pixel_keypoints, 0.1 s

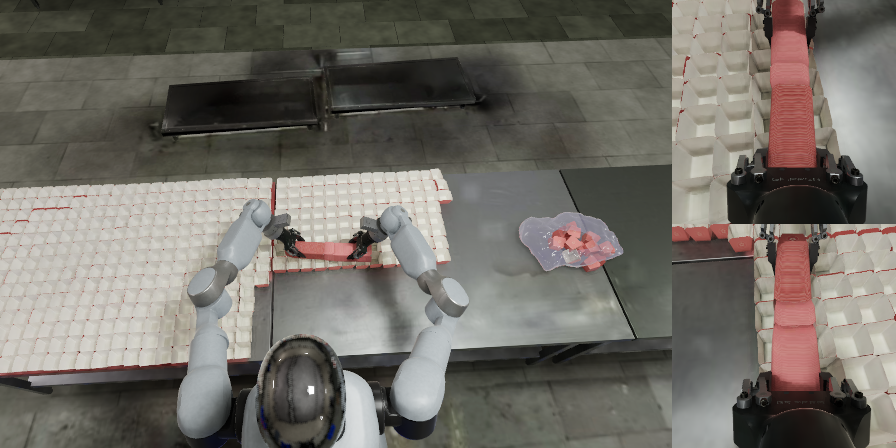R 47 113 1548, -53 42 73, 4 -85 52, 54. L -124 107 1552, 52 46 71, -5 85 -52, 55. Camera 1451, 0 -52 -86

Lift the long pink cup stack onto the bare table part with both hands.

R529524497511551499512531495 L451519497469549499470528495
